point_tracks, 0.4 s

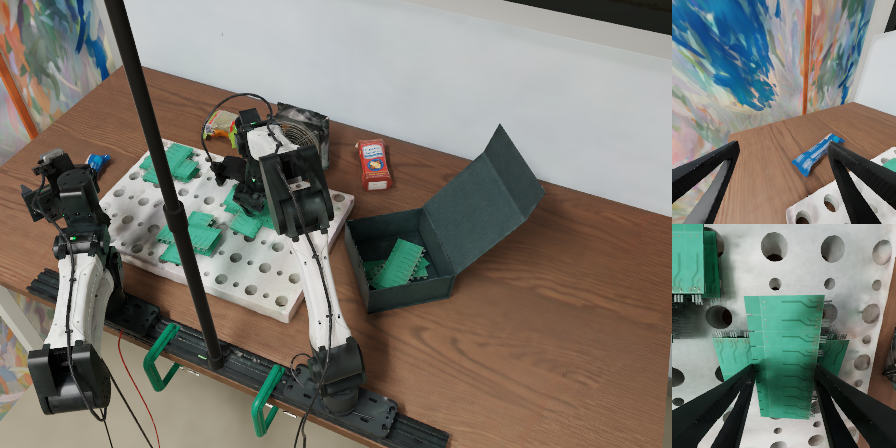R -181 -49 1349, -19 49 85, 38 -76 53, 59. L -580 -90 1204, -71 -48 51, 70 -48 52, 91. Camera 1050, 1 -67 -75
0: (259.9, 172.1, 1.247)
1: (247.7, 215.6, 1.328)
2: (263.5, 189.4, 1.370)
10: (77.4, 207.3, 1.143)
11: (73.8, 167.4, 1.233)
12: (21.4, 191.8, 1.176)

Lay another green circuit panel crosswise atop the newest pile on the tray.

0: (259.9, 172.1, 1.247)
1: (244.5, 220.9, 1.320)
2: (266.5, 184.5, 1.378)
10: (77.4, 207.4, 1.143)
11: (73.8, 167.4, 1.233)
12: (21.3, 191.9, 1.176)
